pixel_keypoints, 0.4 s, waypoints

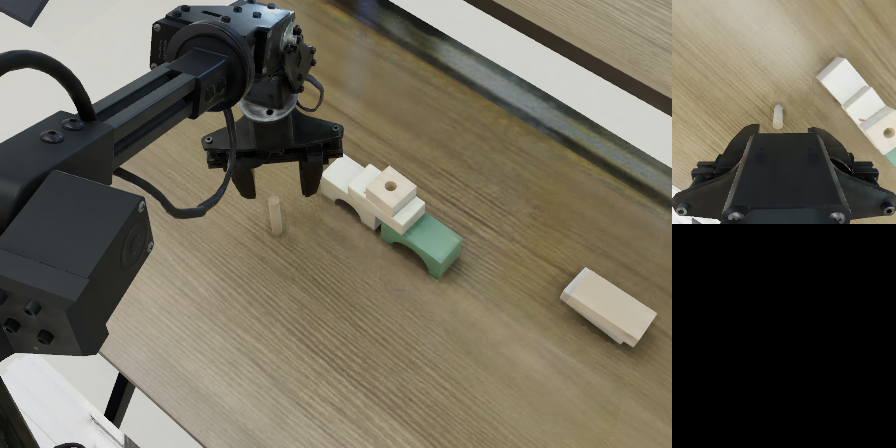R -45 -36 642, 1 49 87, 100 -9 4, 35. Camera 617, 0 -51 -86

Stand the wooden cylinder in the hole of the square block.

R432328553413472543474465543
